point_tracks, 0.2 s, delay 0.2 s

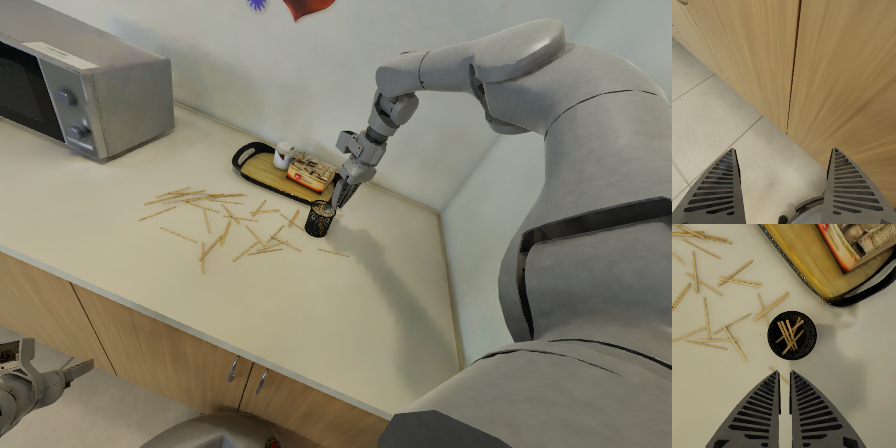R 6 -61 832, -38 64 67, 73 -24 64, 13. L -632 336 605, -49 24 84, 85 -9 52, 119. Base. Head -33 45. Camera 640, 32 -72 -62
0: (354.6, 174.1, 0.752)
1: (334.2, 205.1, 0.821)
2: (341.9, 203.0, 0.842)
10: (28.0, 388.7, 0.504)
11: (94.0, 363.1, 0.641)
12: (7.1, 386.9, 0.569)
base: (0.000, 0.000, 0.000)
head: (-0.583, 0.792)

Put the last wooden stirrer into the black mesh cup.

0: (359.6, 173.4, 0.730)
1: (337.9, 205.9, 0.796)
2: (343.6, 201.7, 0.821)
10: (28.0, 388.7, 0.504)
11: (93.9, 363.1, 0.641)
12: (7.1, 386.9, 0.569)
head: (-0.583, 0.791)
